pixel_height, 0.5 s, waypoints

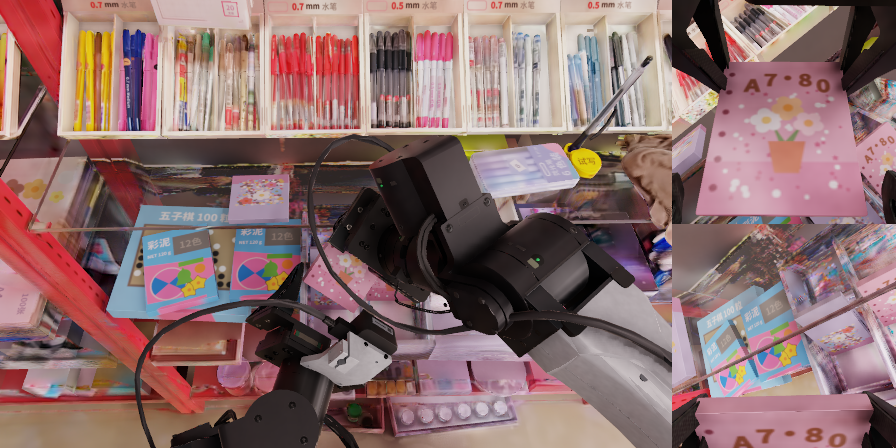R 40 437 284, -33 73 60, 77 57 -27, 74. L 0 464 227, 26 5 96, 79 56 -25, 97. Camera 712, 1 82 58, 100 -1 0

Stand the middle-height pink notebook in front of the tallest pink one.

R368238279501501500493 L326307243498499502501
